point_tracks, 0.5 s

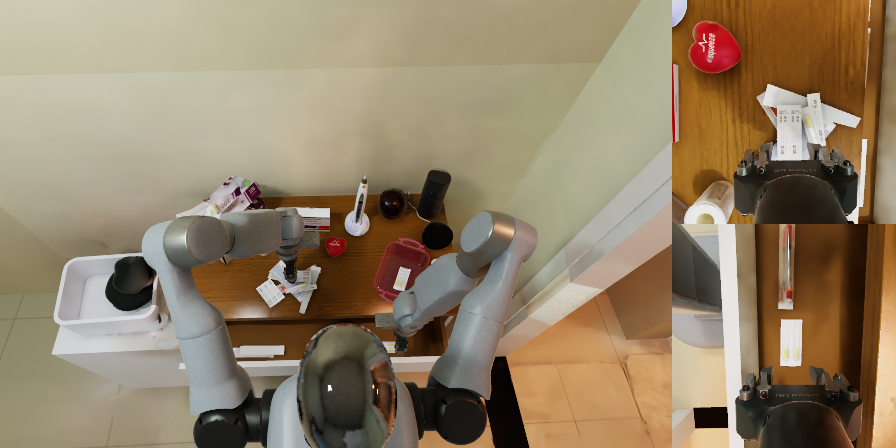R 196 385 1332, -1 53 85, -2 -85 53, 51. L -136 161 1305, -1 52 85, 4 85 -52, 51. Camera 1240, 1 -52 -85
0: (401.7, 331.7, 1.230)
1: (397.4, 354.0, 1.313)
2: (395.3, 332.1, 1.350)
10: (290.0, 257.9, 1.202)
11: (293.0, 285.2, 1.286)
12: (293.4, 264.8, 1.323)

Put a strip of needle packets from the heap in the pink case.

0: (401.7, 331.6, 1.230)
1: (397.5, 353.9, 1.313)
2: (395.4, 332.0, 1.350)
10: (290.2, 258.7, 1.207)
11: (293.3, 282.9, 1.297)
12: (293.5, 268.4, 1.323)
